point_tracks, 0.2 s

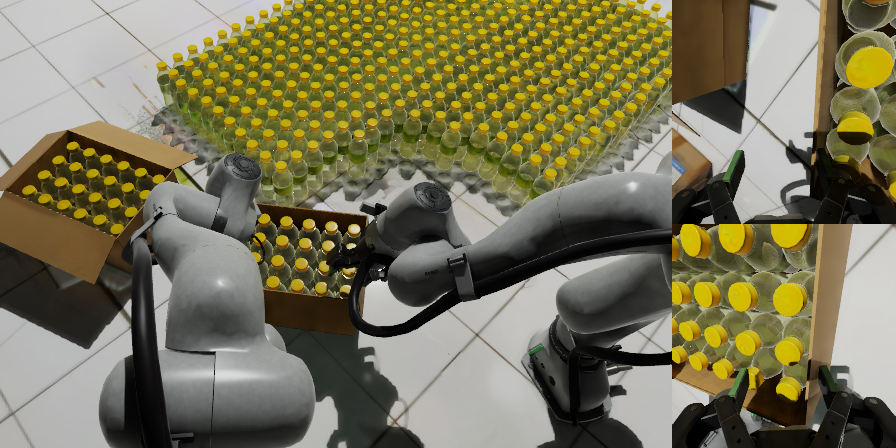R 26 118 1143, -42 48 77, 90 30 30, 80. L -311 79 1143, -44 53 73, 89 36 28, 80. Camera 1191, 2 -57 -82
0: (373.0, 253.2, 1.051)
1: (327.2, 270.7, 1.128)
2: (367.5, 282.8, 1.158)
10: (210.6, 231.4, 1.055)
11: (218.1, 266.7, 1.157)
12: (174.6, 251.5, 1.129)

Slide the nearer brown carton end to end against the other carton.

0: (361.1, 249.3, 1.045)
1: (314.3, 266.8, 1.118)
2: (354.0, 280.6, 1.150)
10: (194.4, 233.0, 1.054)
11: (201.8, 267.1, 1.157)
12: (158.6, 250.8, 1.128)
